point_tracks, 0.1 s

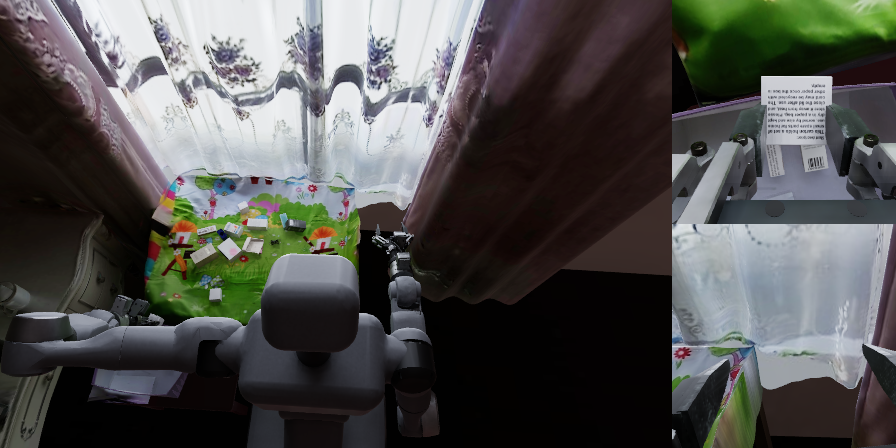R 199 1 1426, -7 -71 70, 100 -6 4, 88. L -654 350 1386, 8 18 98, 95 28 -13, 34. Camera 1621, 2 -50 -87
0: (395.4, 249.0, 1.342)
1: (375.2, 225.2, 1.424)
2: (404.2, 223.6, 1.428)
10: (134.0, 323.7, 1.269)
11: (160.7, 323.8, 1.382)
12: (147.3, 319.0, 1.390)

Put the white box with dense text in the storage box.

10: (126.5, 328.6, 1.267)
11: (149.0, 326.3, 1.384)
12: (143.9, 324.9, 1.386)
